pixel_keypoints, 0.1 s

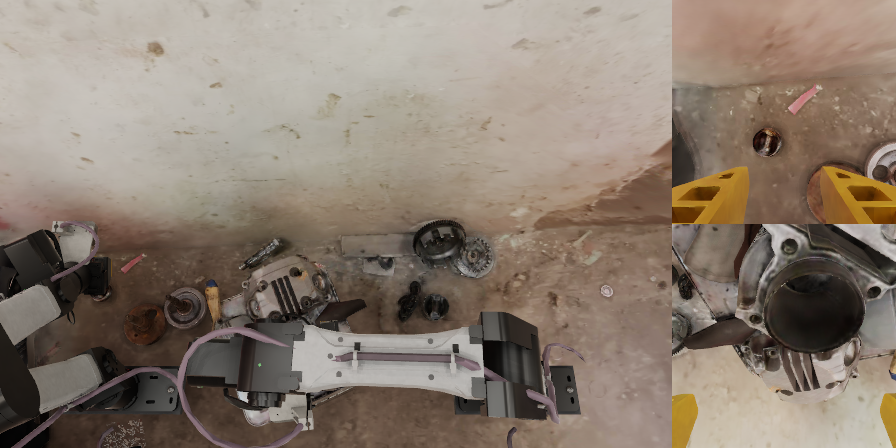R -68 180 740, 2 8 100, -99 11 1, 93. L -484 81 950, -18 -16 97, 98 4 19, 35. Camera 893, -2 -35 -94

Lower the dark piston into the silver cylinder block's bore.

R478671443516670454439639450 L244587460279561464253547462
